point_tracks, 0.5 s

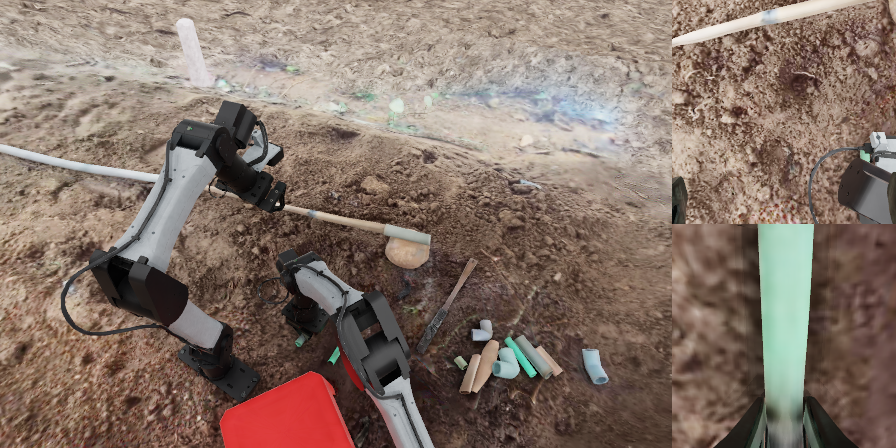R -76 272 953, -7 74 67, 85 39 -35, 20. L -162 -60 834, 23 30 93, 86 39 -34, 98. Camera 1254, 0 -66 -75
0: (306.3, 304.2, 0.873)
1: (299.0, 329.2, 0.960)
2: (312.3, 337.2, 0.946)
10: (235.9, 173.0, 0.722)
11: (283.6, 206.5, 0.814)
12: (240.7, 186.9, 0.853)

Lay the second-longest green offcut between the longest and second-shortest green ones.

0: (302.8, 293.4, 0.857)
1: (294.8, 319.4, 0.945)
2: (310.4, 328.5, 0.929)
10: (235.9, 173.0, 0.722)
11: (283.7, 206.5, 0.813)
12: (240.8, 186.9, 0.853)
